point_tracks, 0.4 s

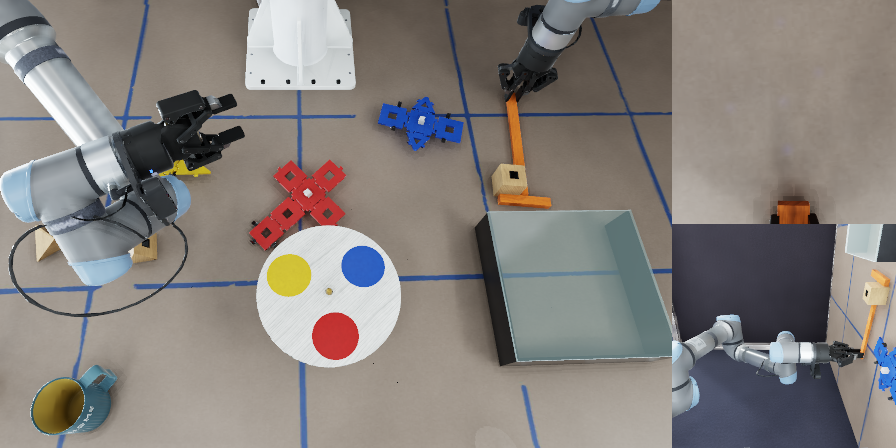R -153 -164 666, 88 -41 23, -5 41 91, 72. L 426 -308 1041, -5 41 91, 100 8 2, 22. Camera 819, 5 -41 -91
0: (160.1, 145.6, 0.639)
1: (231.2, 96.8, 0.624)
2: (240.9, 135.3, 0.708)
10: (536.6, 57.9, 0.931)
11: (521.6, 96.5, 1.041)
12: (504.4, 95.0, 1.040)

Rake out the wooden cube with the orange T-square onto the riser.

0: (160.1, 145.6, 0.639)
1: (231.1, 96.9, 0.625)
2: (240.9, 135.3, 0.709)
10: (538.9, 56.6, 0.929)
11: (519.2, 95.0, 1.038)
12: (510.8, 94.3, 1.038)
